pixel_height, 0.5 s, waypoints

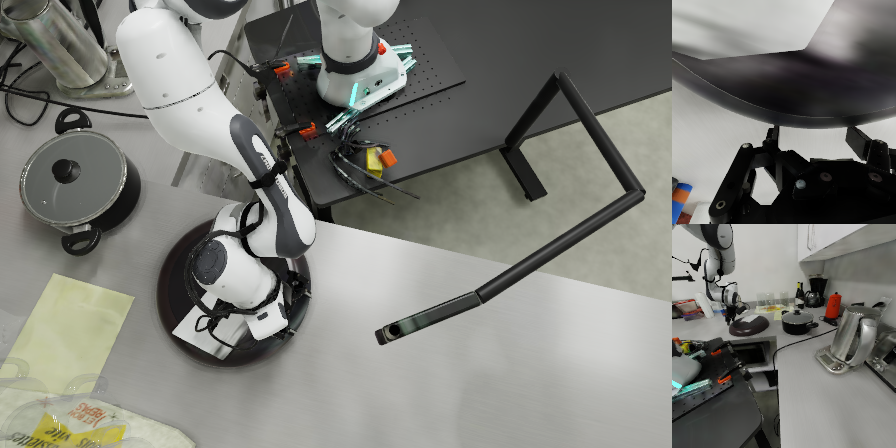R -79 970 123, 35 93 -13, 37 -1 93, 81. Camera 1005, 0 95 33, 100 0 0

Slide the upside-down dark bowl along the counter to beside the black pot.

R302314036500500501501
